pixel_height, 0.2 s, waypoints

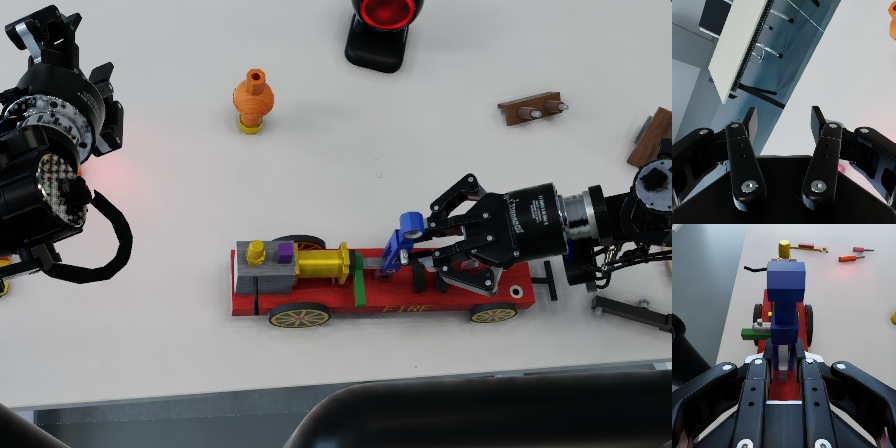R 205 752 330, -86 50 -7, -8 -1 100, 20. L -138 639 470, 1 47 88, 50 76 -41, 52. Camera 883, 15 89 42, 99 -16 0

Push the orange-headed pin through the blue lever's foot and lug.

R408252124499500499480 L086047243500500500502
